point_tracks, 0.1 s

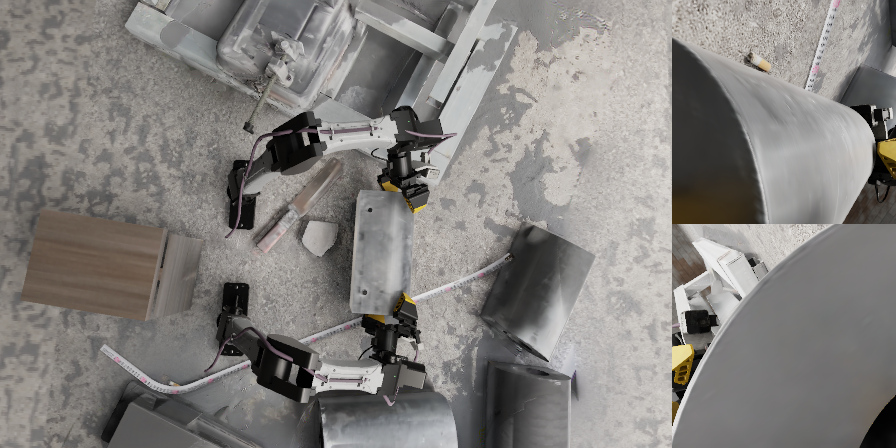R 144 199 1060, 21 -86 48, -56 30 78, 92. L 175 -58 1059, 17 85 50, 43 40 -81, 94. Camera 1188, 0 -10 -100
0: (384.7, 347.5, 1.003)
1: (406.7, 297.7, 1.017)
2: (377.8, 304.3, 1.104)
10: (399.6, 158.5, 0.998)
11: (416.7, 209.8, 1.012)
12: (391.8, 194.2, 1.105)

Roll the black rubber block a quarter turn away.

0: (386.8, 347.9, 1.000)
1: (408.3, 297.5, 1.012)
2: (380.5, 304.9, 1.103)
10: (395.8, 159.4, 1.029)
11: (413.5, 209.3, 1.033)
12: (386.6, 197.9, 1.126)
